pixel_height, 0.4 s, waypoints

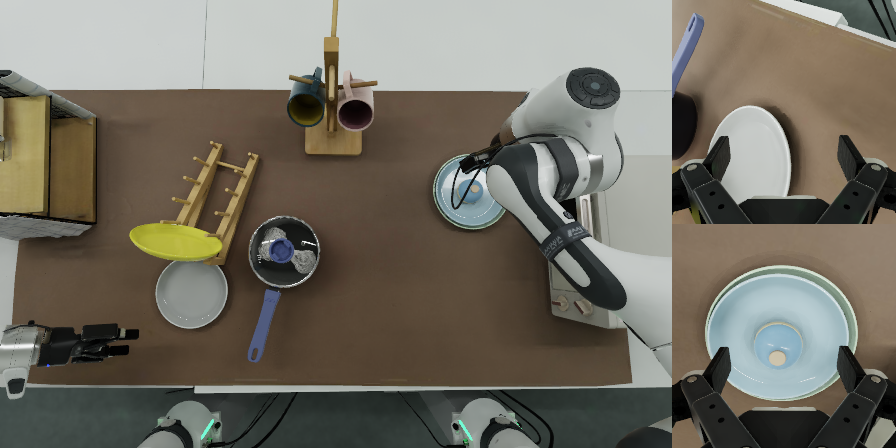R 352 760 226, 1 100 -1, 96 -1 27, 88. L -463 781 -185, 75 65 -10, -59 61 -53, 87. Camera 879, 0 99 11, 100 0 0

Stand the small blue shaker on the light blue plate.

R483167118500500500500 L134342096499499501501
